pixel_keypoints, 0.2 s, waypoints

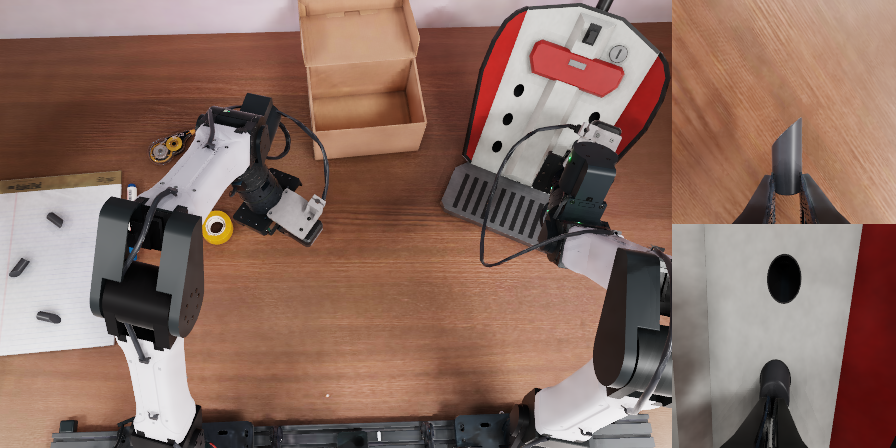R 392 -112 919, 37 -55 75, 91 38 -17, 3. L -78 8 914, 31 52 80, -54 79 -30, 12. Camera 913, 0 -35 -94

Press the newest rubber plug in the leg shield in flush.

R735448507730390508747399507 L422444501448516502457497499
